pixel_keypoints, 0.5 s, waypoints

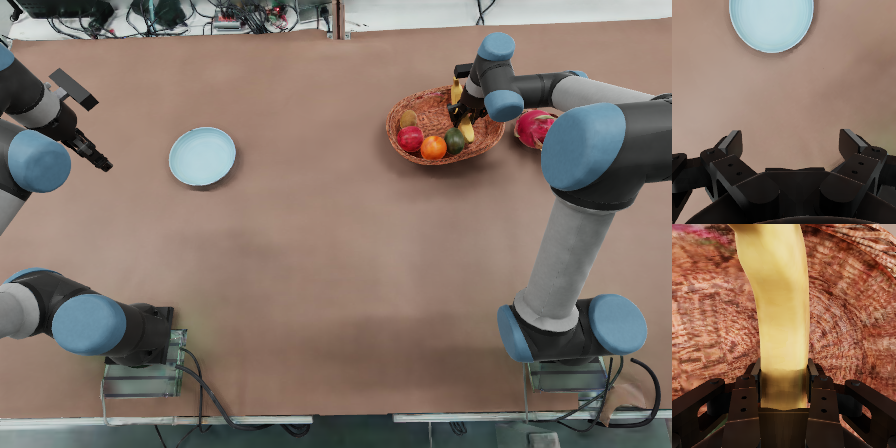R 378 -301 1185, 3 36 93, 99 -13 2, 32. L -506 -145 834, 3 34 94, 77 59 -23, 85. Camera 1053, -3 -36 -93

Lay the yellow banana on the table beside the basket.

R644293464627337468635336467 L220347500
